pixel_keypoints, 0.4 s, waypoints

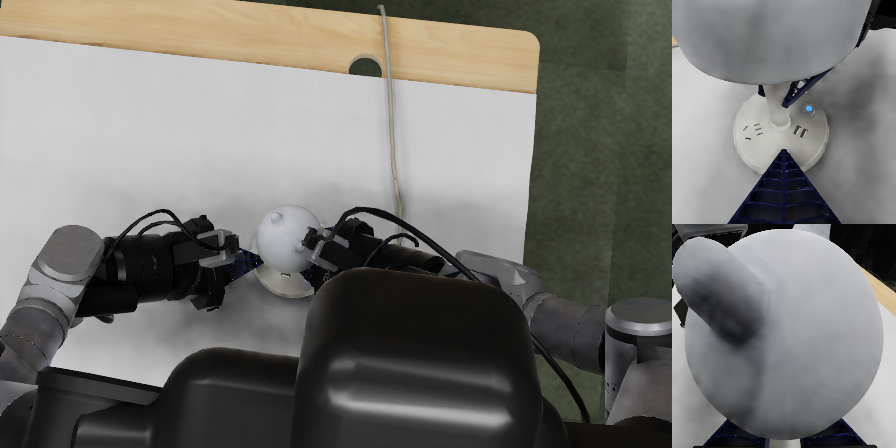R -60 30 1494, -81 -23 54, 37 -91 16, 22. L -105 51 1530, 82 -5 57, 18 97 -17, 0. Camera 1586, 0 -17 -99

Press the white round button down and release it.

R528568500453544501458523499 L348565503427566503425545503
